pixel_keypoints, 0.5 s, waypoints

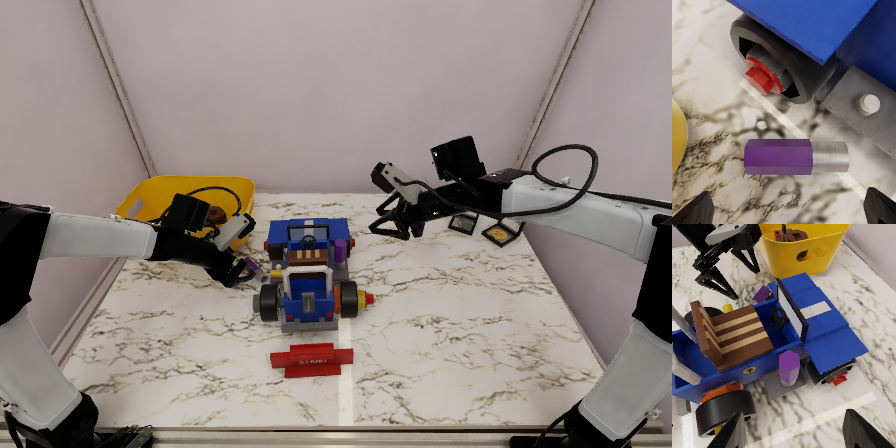R 89 -11 683, -80 22 56, 34 -61 71, 56. L -231 94 793, 44 28 85, 70 48 -53, 93. Camera 647, 1 -76 -65

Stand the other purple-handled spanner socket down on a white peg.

R599470501538511497548475504 L366547507419585499394544507
